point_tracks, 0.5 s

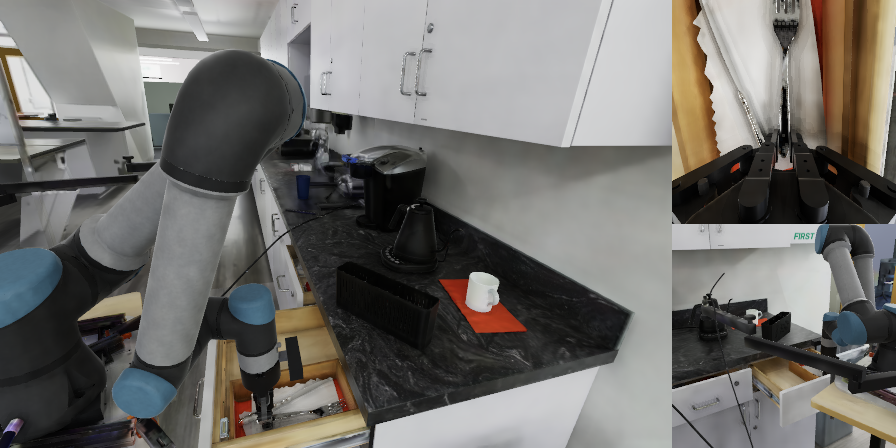R -144 402 677, 2 93 36, 23 35 -91, 11. Camera 509, 4 -93 -36
0: (261.2, 372.7, 0.633)
1: (266.6, 410.2, 0.691)
2: (267.2, 423.7, 0.662)

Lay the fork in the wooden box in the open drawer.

0: (261.3, 373.2, 0.634)
1: (266.3, 407.6, 0.698)
2: (267.1, 427.1, 0.657)
